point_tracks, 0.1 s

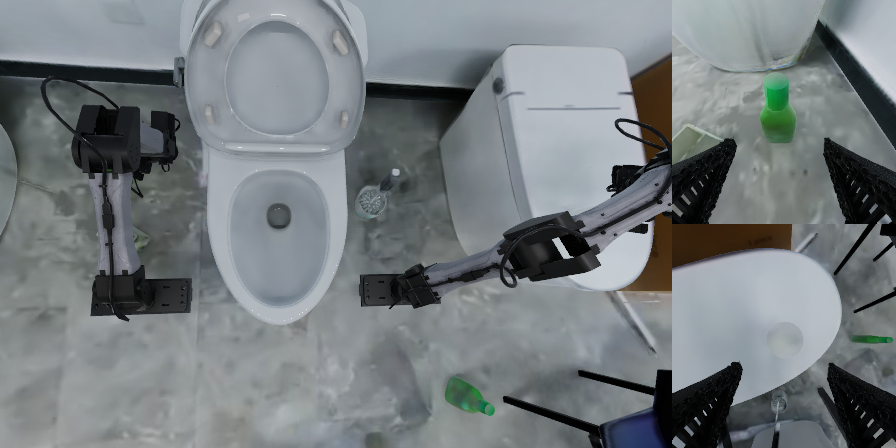R 615 -37 787, 30 26 92, -24 95 -19, 93. L -620 -200 1053, -90 -1 45, 11 -97 21, 94. Camera 1309, 16 -18 -97
0: (643.8, 188.1, 0.677)
1: (619.7, 183.0, 0.798)
2: (615.0, 231.9, 0.776)
10: (151.3, 152.4, 0.999)
11: (128.4, 137.8, 1.064)
12: (119.4, 174.1, 1.041)

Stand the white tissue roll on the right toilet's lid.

done
